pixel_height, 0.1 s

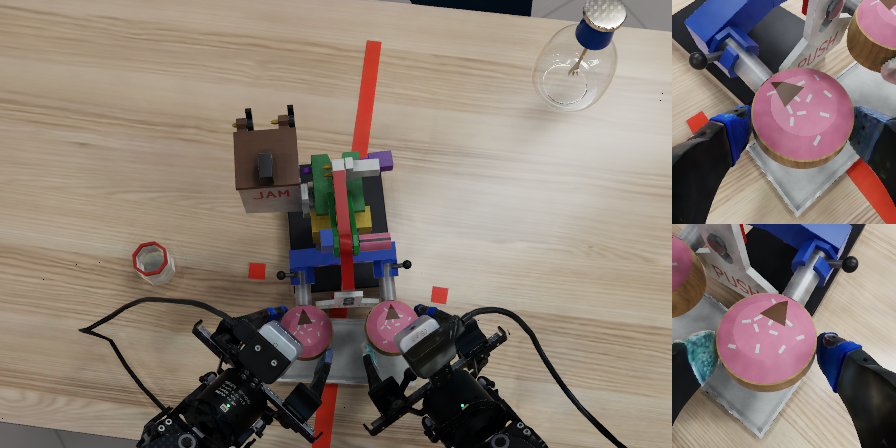R 61 823 162, -47 51 72, 82 -4 57, 60. L -33 825 158, 56 48 67, 74 6 -66, 60. Camera 895, 0 95 32, 100 0 0

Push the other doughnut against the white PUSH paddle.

R395342062495498498498 L310350062495504501497
